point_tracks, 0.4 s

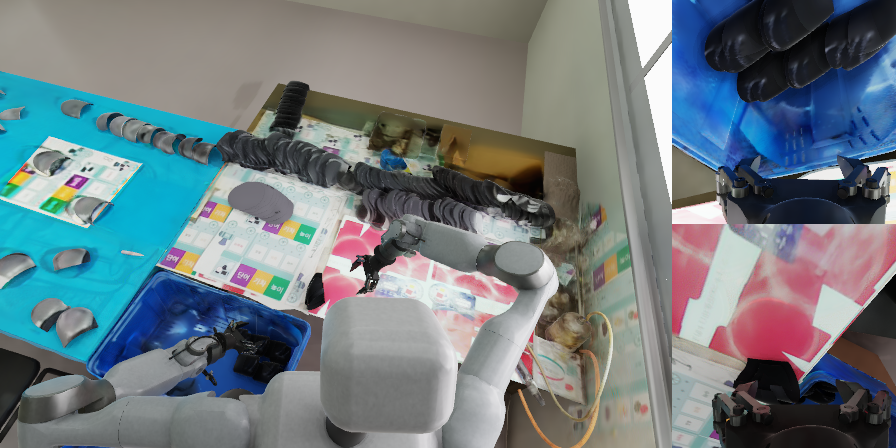R 61 198 1293, -51 57 65, 21 81 -55, 89. L -276 372 1309, 46 4 89, -71 -59 39, 88. Camera 1332, 1 -56 -83
0: (374.2, 264.8, 1.216)
1: (350.3, 268.4, 1.323)
2: (357.8, 297.2, 1.263)
10: (230.9, 340.8, 1.202)
11: (245.8, 321.7, 1.330)
12: (265.5, 343.7, 1.287)

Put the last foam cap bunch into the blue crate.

0: (394.1, 266.8, 1.197)
1: (368.3, 270.3, 1.305)
2: (376.7, 299.6, 1.245)
10: (235.7, 327.6, 1.207)
11: (256.3, 307.8, 1.327)
12: (272.5, 332.9, 1.278)
